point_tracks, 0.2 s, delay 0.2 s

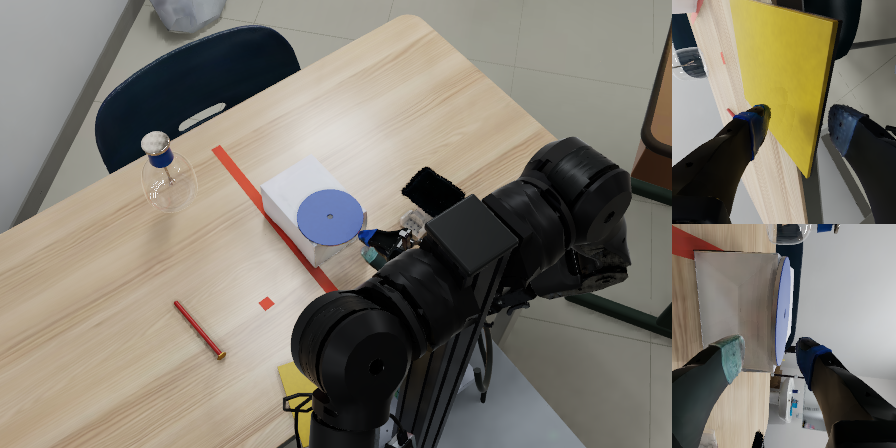R 45 32 1227, -83 -39 40, -12 -58 -81, 35. L -1 310 1146, -28 -41 87, 17 87 46, 41. Camera 1150, 0 -52 -86
0: (427.3, 273.5, 1.179)
1: (364.6, 252.6, 1.249)
2: (361.5, 233.9, 1.205)
10: (358.7, 481.5, 1.042)
11: (338.5, 440.9, 1.160)
12: (331.6, 411.4, 1.133)

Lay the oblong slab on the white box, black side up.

0: (427.3, 273.5, 1.179)
1: (364.6, 252.5, 1.249)
2: (361.5, 233.8, 1.205)
10: (357.0, 478.9, 1.045)
11: (335.0, 429.1, 1.154)
12: (332.8, 419.3, 1.145)
